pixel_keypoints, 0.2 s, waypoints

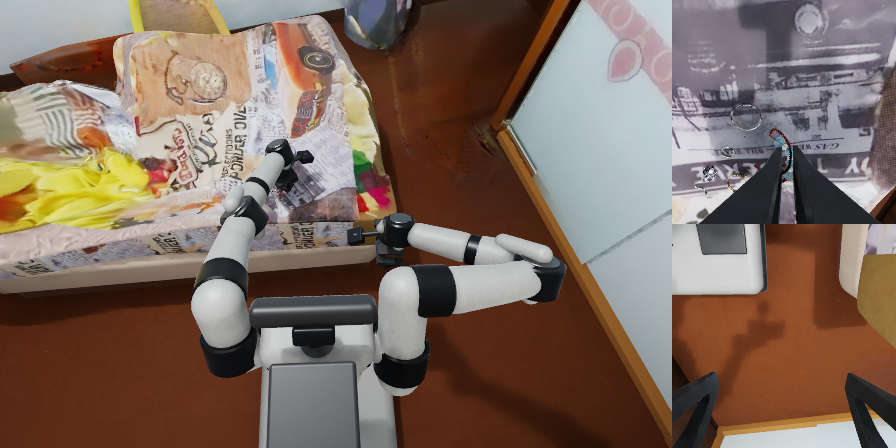R 138 75 1145, 0 49 87, -1 -87 49, 89. L -157 -115 1333, 13 53 84, 53 68 -51, 7. Camera 1171, 0 -46 -89

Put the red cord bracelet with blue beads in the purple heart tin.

R555510500551569498548512502 L440401479450441483448436479
